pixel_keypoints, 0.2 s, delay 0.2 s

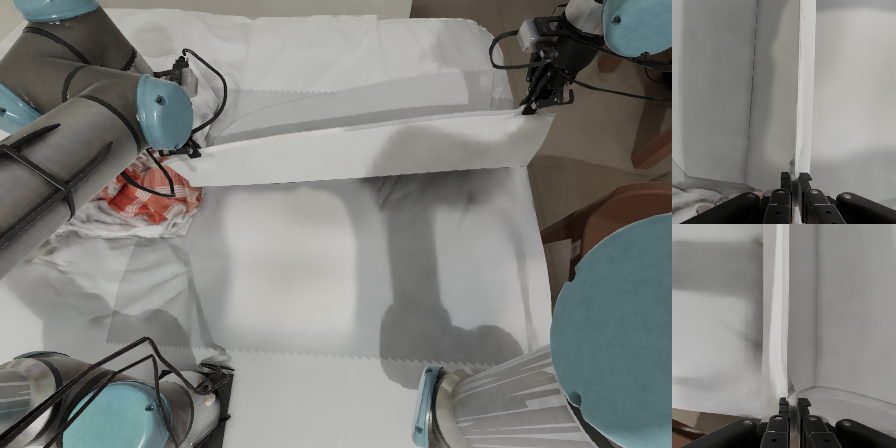R 364 -222 647, 1 40 92, -7 -91 40, 9. L -281 -145 678, 16 39 91, 11 91 -40, 9. Camera 757, -2 -41 -91

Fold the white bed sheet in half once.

R735165466696268474693257469 L311254472352337479353325474
